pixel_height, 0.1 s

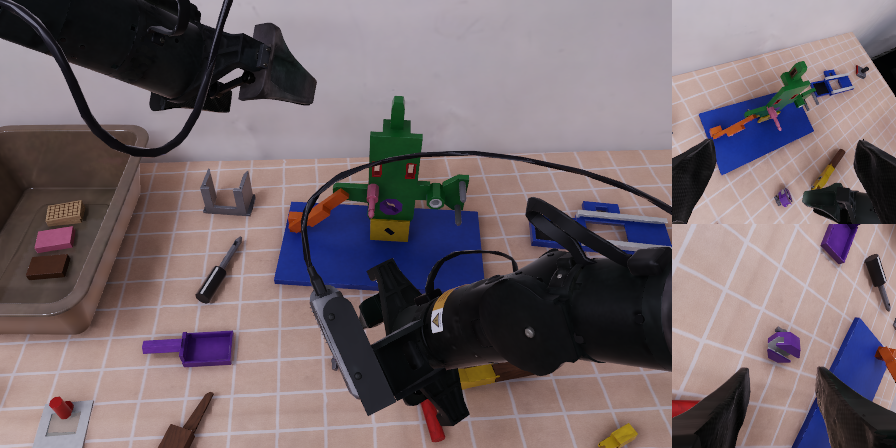R 26 470 276, -41 83 37, -41 -54 74, 44. L -73 267 406, 63 66 41, 76 -41 -50, 100. Camera 543, -2 73 68, 100 3 0

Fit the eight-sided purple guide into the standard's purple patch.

R376350071500500499499 L258091277
